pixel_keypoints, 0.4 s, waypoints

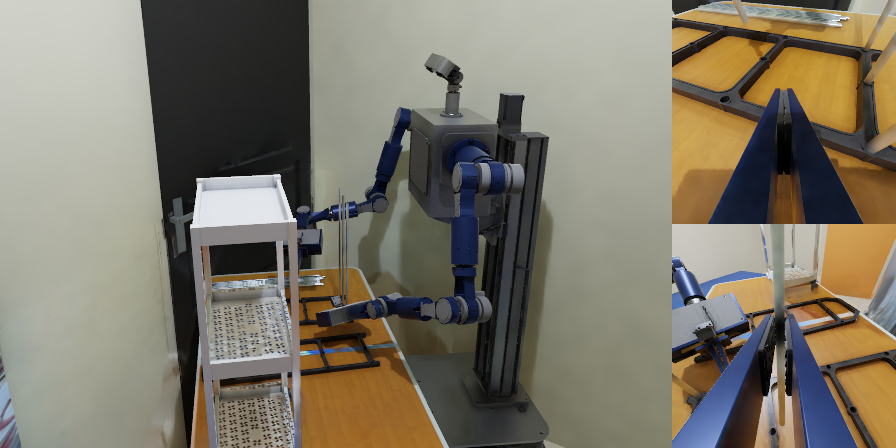R -129 141 1895, -4 61 -79, -100 4 9, 7. L -29 291 1896, -43 19 88, 87 -16 46, 0. Camera 953, 0 -94 -34

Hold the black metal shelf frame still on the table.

R464555472467589468461591467 L508634500494637500488639500
